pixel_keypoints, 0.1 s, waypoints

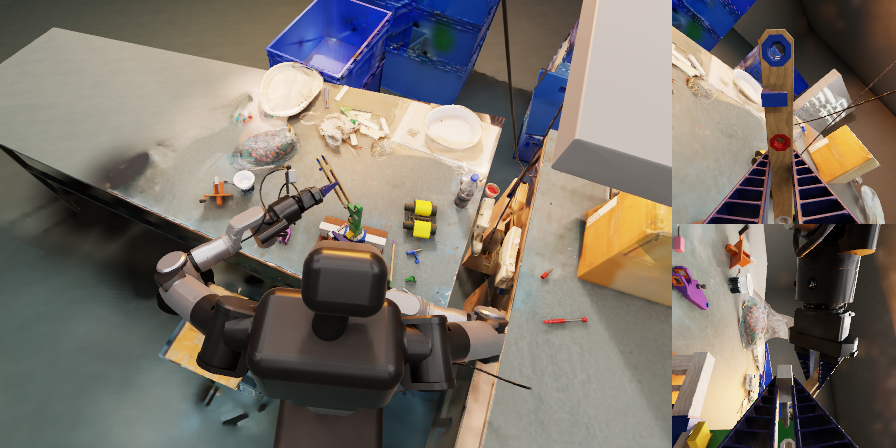R -7 35 1158, -65 -67 36, 1 -48 -88, 14. L -5 -133 1183, 77 -55 32, 40 4 -91, 20. Camera 1221, 1 -49 -87

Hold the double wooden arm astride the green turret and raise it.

R523555500498519495498513505 L472474497503445505500445489
